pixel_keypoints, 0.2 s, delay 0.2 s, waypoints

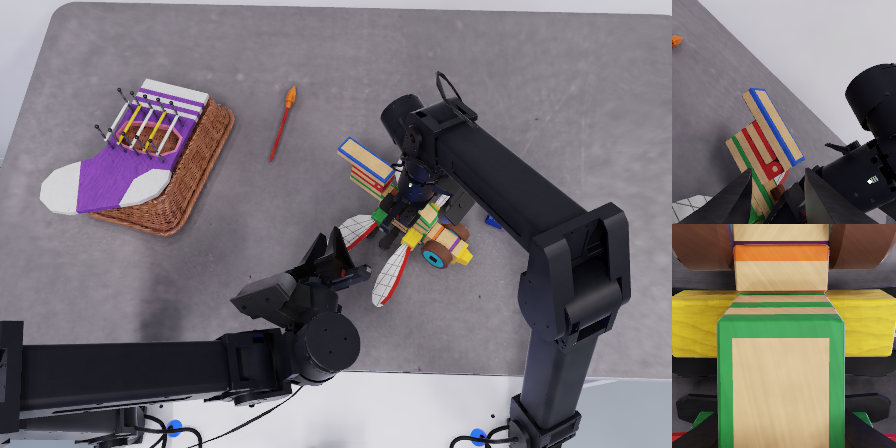R 115 -23 839, -6 41 91, -62 70 -35, 31. L -9 19 680, 17 -82 55, 70 -30 -65, 24. Camera 824, 0 -39 -92

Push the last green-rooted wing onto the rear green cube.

R582433518578474512566496520 L477643499506513497482529501
